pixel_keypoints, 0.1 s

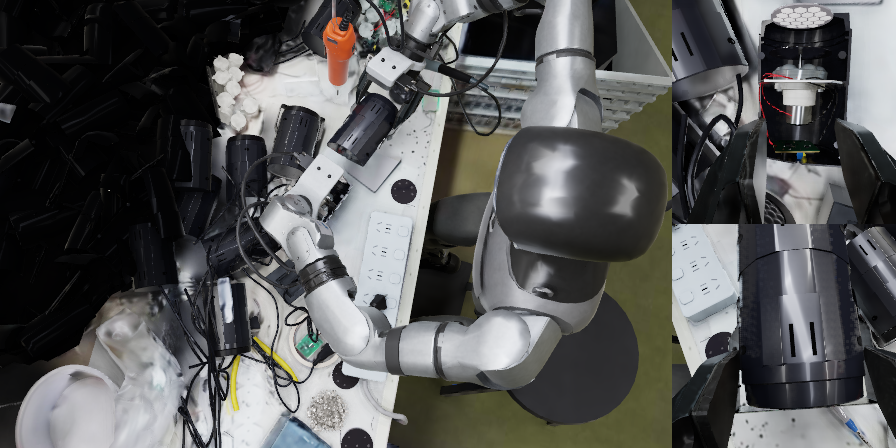R 69 -184 988, -42 74 53, -78 -59 20, 69. L -41 -36 1015, 17 -17 97, 80 59 -4, 38. Camera 1061, 0 -22 -97

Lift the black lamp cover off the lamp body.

R581232502564350504527311503 L458484500488482500462453500
